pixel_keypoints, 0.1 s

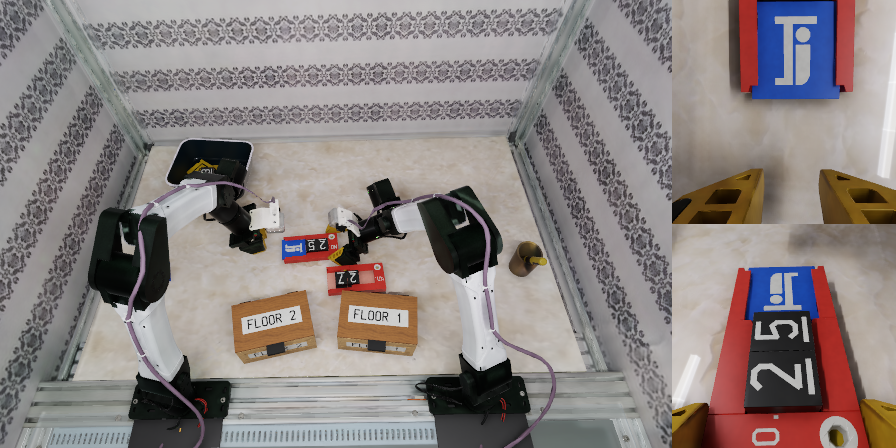R -12 52 1023, -86 34 37, -9 -83 56, 70. L -181 43 990, 39 48 78, 9 83 -56, 24. Camera 893, -3 -56 -83

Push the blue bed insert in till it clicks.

R538507500497551503494511497 L399488495431539487428509500
